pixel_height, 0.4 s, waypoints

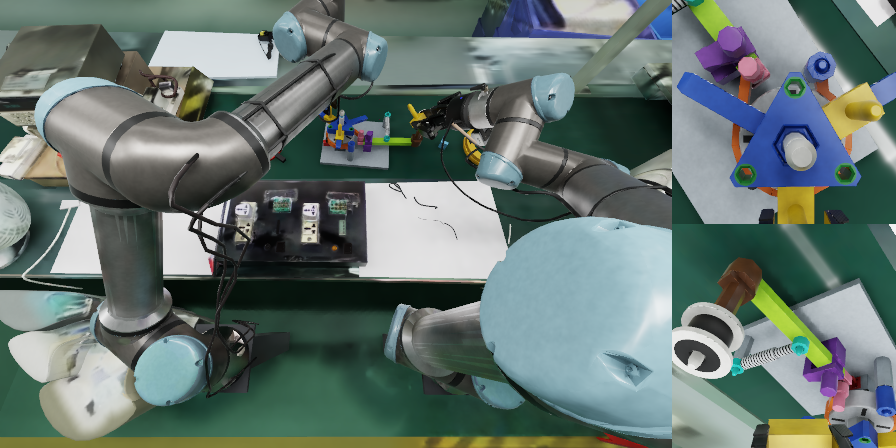R 232 530 525, -43 71 55, -63 20 -75, 36. L -18 593 636, -1 100 -2, -61 -2 -79, 32. Camera 753, 0 93 38, 100 0 0

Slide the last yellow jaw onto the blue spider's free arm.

R421120223500500500464 L349092229494541479501
